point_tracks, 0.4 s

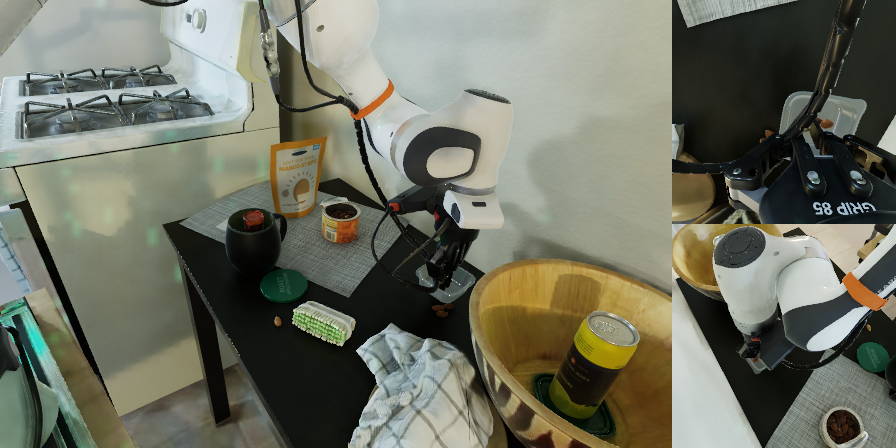R 199 110 737, -6 85 53, 68 -35 65, 20. Camera 502, 5 -84 -54
0: (456.2, 228.9, 0.674)
1: (436.7, 287.4, 0.724)
2: (447.3, 278.0, 0.750)

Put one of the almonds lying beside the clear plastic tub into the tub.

0: (458.7, 222.0, 0.676)
1: (442.6, 278.1, 0.734)
2: (448.0, 273.3, 0.747)
